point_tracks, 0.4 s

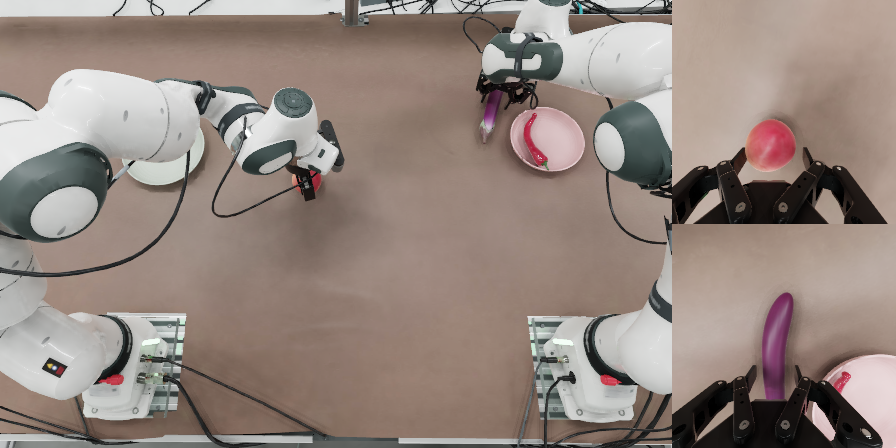R 446 -342 1184, 2 33 95, 93 34 -13, 64. L -85 -111 1091, 0 31 95, 29 91 -30, 89. Camera 1042, -1 -32 -95
0: (510.6, 74.1, 1.070)
1: (480.0, 97.8, 1.189)
2: (509.4, 106.9, 1.178)
10: (299.4, 160.1, 0.977)
11: (309.1, 199.8, 1.075)
12: (297.7, 163.1, 1.107)

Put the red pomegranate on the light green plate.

0: (509.3, 73.8, 1.078)
1: (479.0, 97.3, 1.197)
2: (508.1, 106.3, 1.186)
10: (302.1, 160.7, 0.997)
11: (311.5, 200.3, 1.093)
12: (301.0, 164.3, 1.127)
